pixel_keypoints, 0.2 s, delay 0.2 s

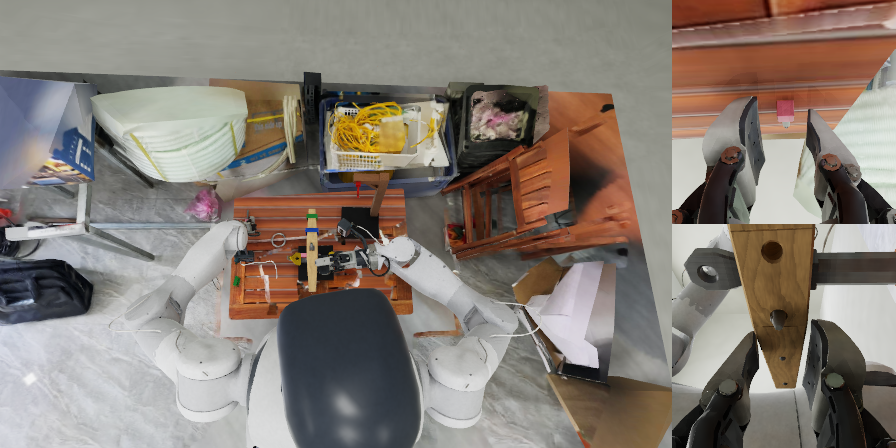R -53 119 1112, -99 12 -4, 0 30 95, 31. L -329 -1 1370, -2 -16 99, -100 -1 -2, 29. Camera 1325, 0 -30 -95

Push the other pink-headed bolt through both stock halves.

R522552500482558508483561493 L403508504403499504420500504
